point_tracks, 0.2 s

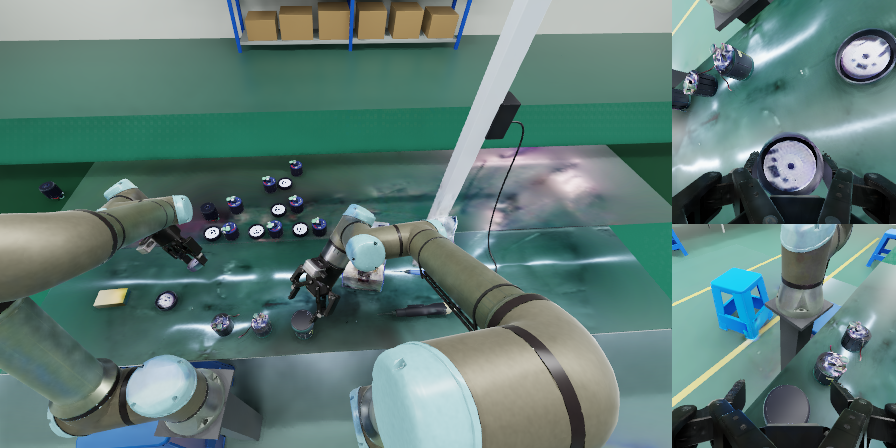R -95 234 804, -52 82 24, -69 -56 45, 87. L -460 127 980, 47 72 51, -83 16 54, 67. Camera 926, 1 -63 -77
0: (323.4, 275.5, 0.776)
1: (314.1, 324.0, 0.780)
2: (289.0, 296.7, 0.829)
10: (170.2, 237.0, 0.919)
11: (190.2, 263.5, 1.003)
12: (205.3, 261.1, 0.957)

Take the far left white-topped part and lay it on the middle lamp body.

0: (323.4, 275.5, 0.776)
1: (314.1, 324.1, 0.780)
2: (288.9, 296.7, 0.829)
10: (162.8, 231.3, 0.876)
11: (193.7, 257.4, 0.947)
12: (202.0, 251.8, 0.902)
